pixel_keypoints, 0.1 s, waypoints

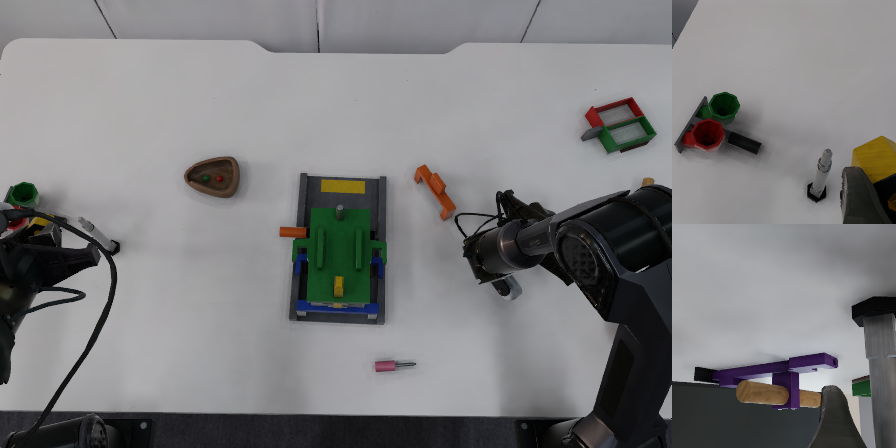R 351 9 867, 69 -14 71, -51 -79 34, 39. L -354 13 649, -15 -50 85, 98 -19 7, 25. Camera 858, 0 -38 -92

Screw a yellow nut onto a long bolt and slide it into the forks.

R690524512732525512711485510 L169608500215514498197518501
